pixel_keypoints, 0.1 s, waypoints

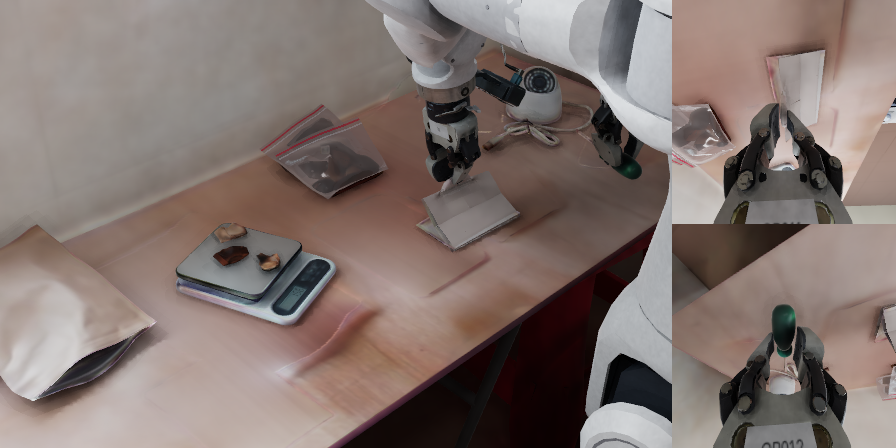R 407 -96 1337, 1 85 52, -95 17 -26, 27. L 166 -65 1286, 17 74 65, 58 46 -67, 8. Camera 732, 0 -83 -56

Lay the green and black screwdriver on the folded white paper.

R793285500792398499769403501 L610335509622444511613435506
